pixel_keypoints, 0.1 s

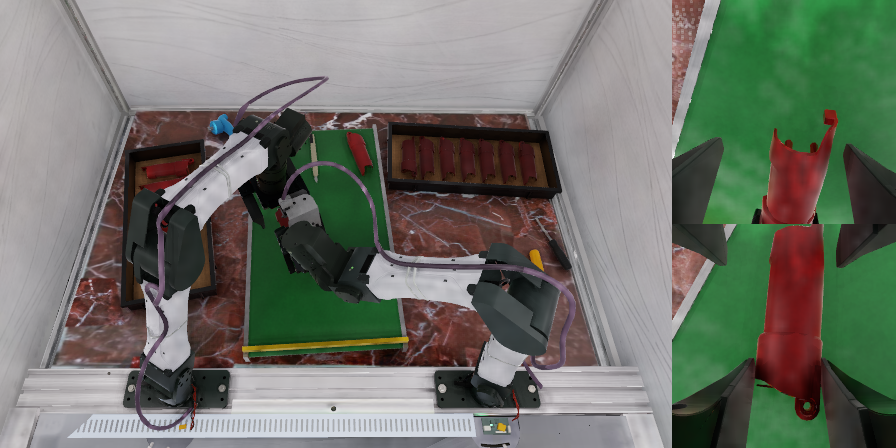R -78 39 944, -42 -40 81, 87 -42 25, 41. L -123 -23 983, -13 35 93, 88 -40 27, 74. Camera 952, 1 -51 -86

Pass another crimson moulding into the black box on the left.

R485573490454534494470523487 L445450498465470499423497498
